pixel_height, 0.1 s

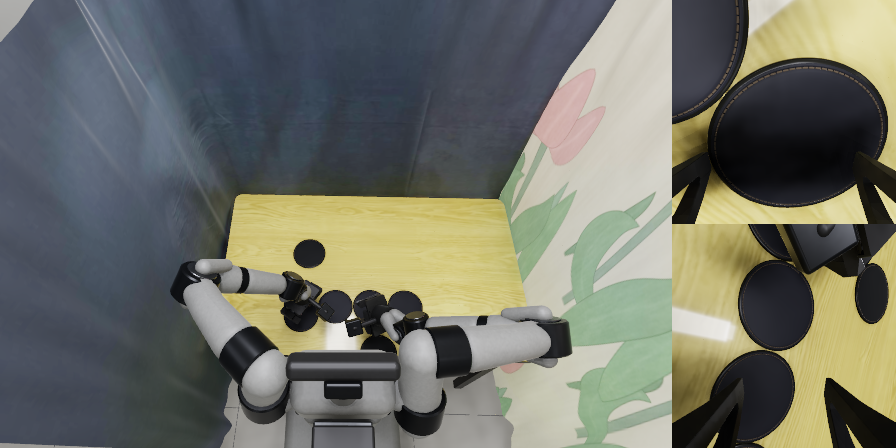R 60 1133 376, -51 77 40, -24 -57 79, 51. L -128 1231 416, -6 99 -8, -55 -10 -83, 90. Camera 1249, -1 86 51, 100 1 0

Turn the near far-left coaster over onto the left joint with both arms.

R361312115501500499499 L296317019500499499499
